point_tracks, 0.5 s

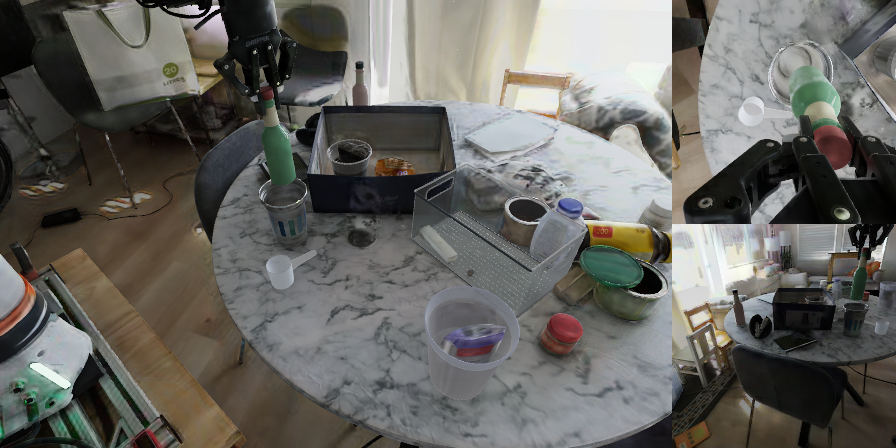R -112 -195 637, 7 74 67, 77 -47 43, 26. Camera 577, -7 -74 -67
0: (251.4, 25.2, 0.557)
1: (255.1, 109.3, 0.627)
2: (279.0, 99.9, 0.647)

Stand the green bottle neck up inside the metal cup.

0: (262.1, 89.6, 0.622)
1: (270.4, 156.4, 0.698)
2: (279.8, 152.0, 0.707)
